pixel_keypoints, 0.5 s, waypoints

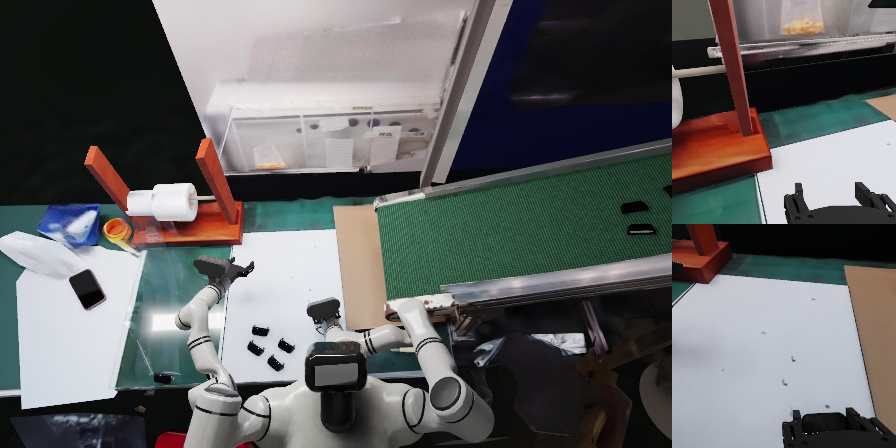R -39 299 1331, -17 -11 98, 96 -23 14, 54. L -324 133 1342, 21 -35 91, 97 22 -14, 62. Camera 1335, 0 -53 -85

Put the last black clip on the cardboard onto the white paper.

R491656501479641502489636498
